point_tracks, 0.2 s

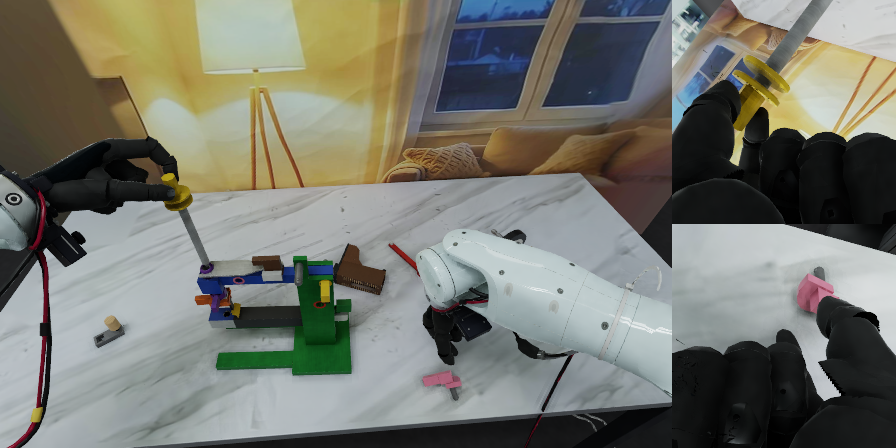R 211 239 665, -13 98 13, -39 7 -92, 28, tips 13 -126 203, 25 -150 200, -1 -111 118, 8 -116 107, 22 -114 97. L -213 -53 473, 97 9 24, -13 -61 78, 15, tips -7 144 195, 0 156 186, -10 125 107, -2 127 93, 8 125 80. Camera 704, -2 -72 -70
0: (462.6, 291.7, 0.650)
1: (452.4, 349.5, 0.687)
2: (449.7, 359.8, 0.643)
3: (0.013, -0.126, 0.203)
4: (0.025, -0.150, 0.200)
5: (-0.001, -0.111, 0.118)
6: (0.008, -0.116, 0.107)
7: (0.022, -0.114, 0.097)
10: (67.0, 172.2, 0.444)
11: (175.2, 176.7, 0.487)
12: (169.3, 191.0, 0.459)
13: (-0.007, 0.144, 0.195)
14: (0.000, 0.156, 0.186)
15: (-0.010, 0.125, 0.107)
16: (-0.002, 0.127, 0.093)
17: (0.008, 0.125, 0.080)

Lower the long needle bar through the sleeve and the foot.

0: (462.5, 291.8, 0.650)
1: (452.3, 349.7, 0.687)
2: (449.8, 359.7, 0.644)
4: (0.025, -0.151, 0.200)
10: (69.2, 175.5, 0.448)
11: (175.2, 183.0, 0.484)
12: (172.0, 191.1, 0.469)
13: (-0.008, 0.144, 0.195)
14: (-0.001, 0.157, 0.187)
